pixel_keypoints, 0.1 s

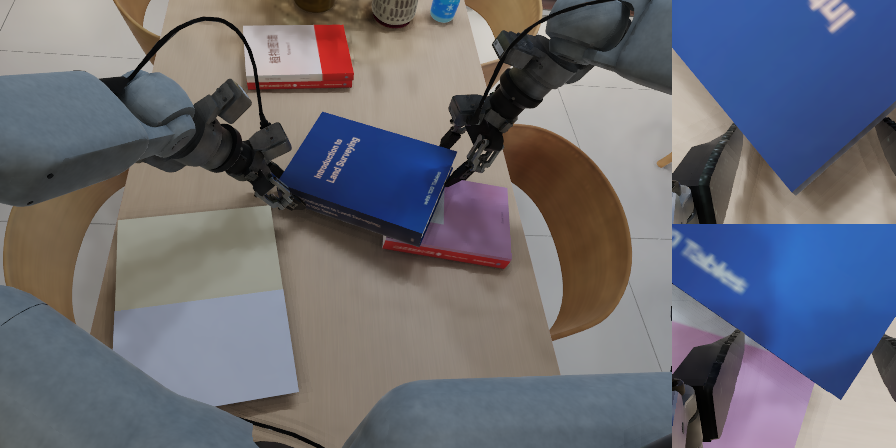R 183 -94 846, -46 55 69, -17 -82 55, 63. L -72 -53 841, 48 28 83, 46 72 -51, 63. Camera 718, 10 -52 -85

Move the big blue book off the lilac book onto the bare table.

R649347494608447495594394492 L422410494476475496456427493
